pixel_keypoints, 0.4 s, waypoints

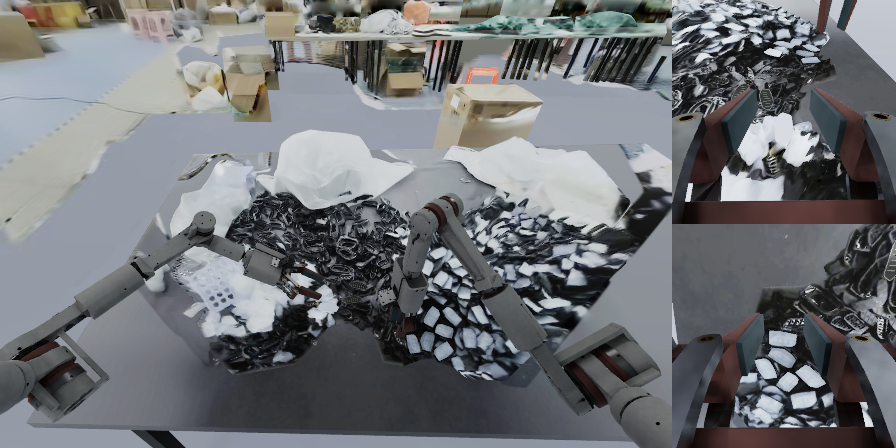R 144 236 752, -2 76 65, -20 -64 74, 37. L -47 164 835, 87 42 26, -9 65 -76, 49. Base. Camera 785, 1 -76 -65

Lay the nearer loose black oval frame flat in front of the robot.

R569603500564664504558636497 L440567500480608503484580497 B520500500
